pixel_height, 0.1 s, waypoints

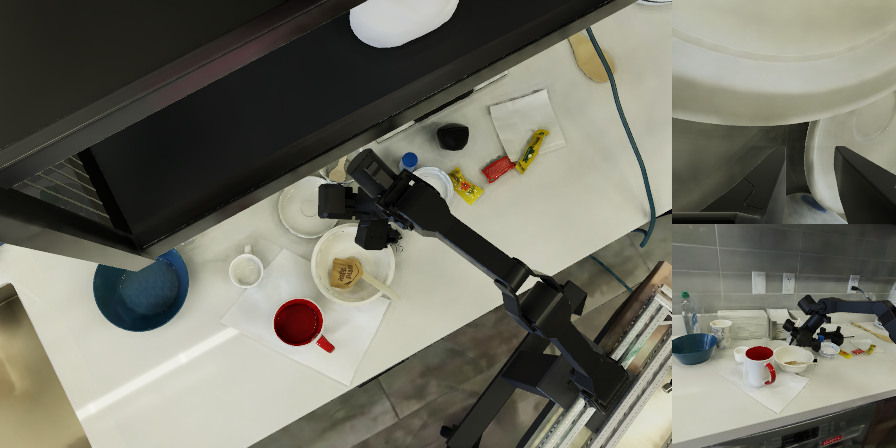R 18 1326 218, -53 84 9, -85 -53 -4, 21. Camera 1358, 0 99 14, 100 0 0

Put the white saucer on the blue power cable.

R341205026501499500501
